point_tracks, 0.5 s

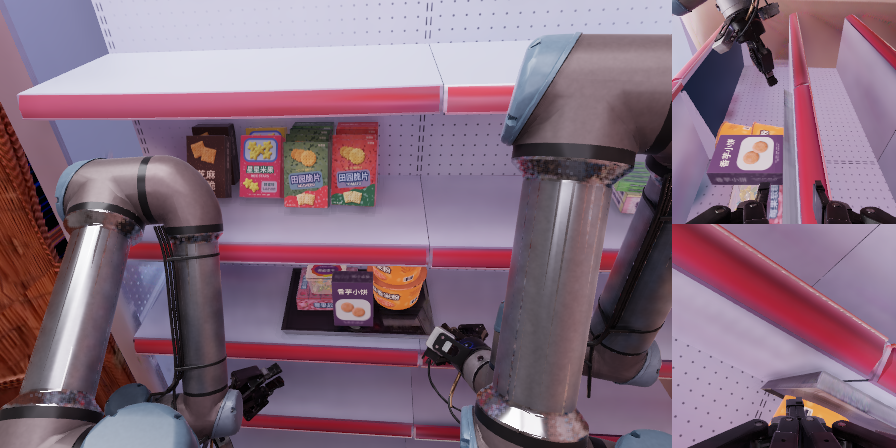R 243 234 964, -14 -17 98, -86 50 -3, 0. L -127 325 936, 81 -36 46, 5 83 56, 37. Camera 790, -5 -84 -55
0: (469.8, 355.3, 0.847)
1: (450.0, 328.0, 0.964)
2: (442.3, 332.7, 0.964)
10: (224.3, 407.2, 0.880)
11: (278.1, 384.5, 0.951)
12: (274.7, 367.5, 0.920)

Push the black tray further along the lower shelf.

0: (477.2, 346.9, 0.878)
1: (455.1, 323.2, 0.996)
2: (447.2, 326.6, 0.994)
10: (224.3, 407.2, 0.880)
11: (278.1, 384.5, 0.951)
12: (274.7, 367.6, 0.920)
